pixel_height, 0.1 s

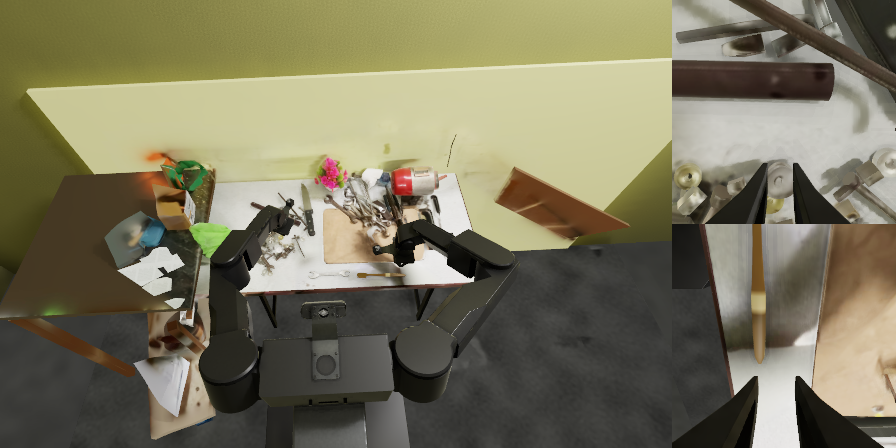R 206 1186 648, 0 100 0, -3 0 100, 25. L -235 1243 827, 10 97 23, 90 1 -44, 16. Camera 1263, -2 82 57, 100 2 0

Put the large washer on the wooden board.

R400262077500500500501 L290222063505503498495
